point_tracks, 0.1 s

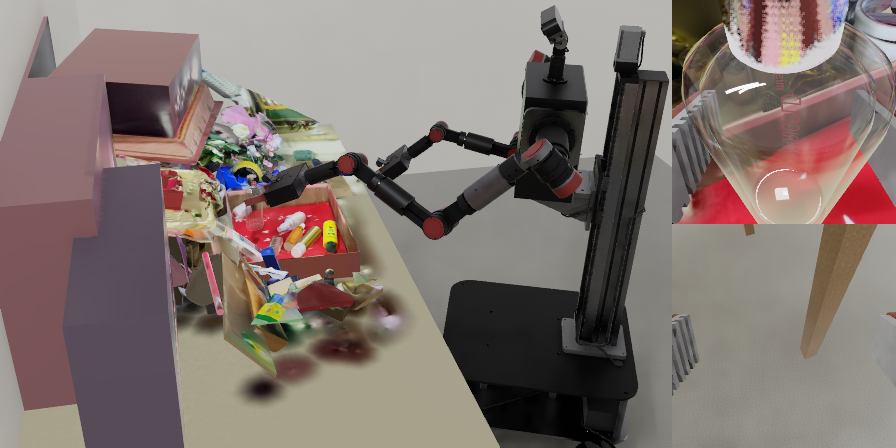R 131 -155 3044, -73 51 45, 19 -49 85, 70. L -227 -74 2323, -88 28 40, 24 -47 85, 52. Base. Camera 1212, 0 -87 -49
0: (398.2, 162.5, 2.989)
1: (370.7, 186.4, 3.005)
2: (374.6, 175.3, 3.082)
10: (290.3, 183.9, 2.275)
11: (257.0, 191.2, 2.353)
12: (248.6, 202.9, 2.292)
base: (0.000, 0.000, 0.000)

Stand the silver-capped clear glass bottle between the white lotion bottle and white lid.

0: (398.1, 162.4, 2.989)
1: (370.7, 186.3, 3.005)
2: (374.5, 175.2, 3.082)
10: (289.4, 186.3, 2.282)
11: (254.0, 196.6, 2.344)
12: (250.3, 201.7, 2.317)
